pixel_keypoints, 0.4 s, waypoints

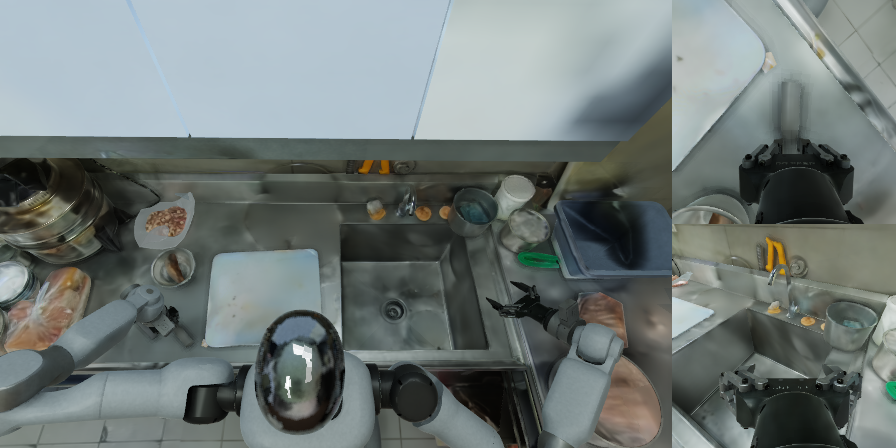R 506 204 1130, -45 -31 84, 85 -44 29, 102. L -558 352 1245, -10 45 89, -66 63 -40, 25. Camera 1279, 2 -52 -86

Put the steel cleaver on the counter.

L329642505337657509342649501
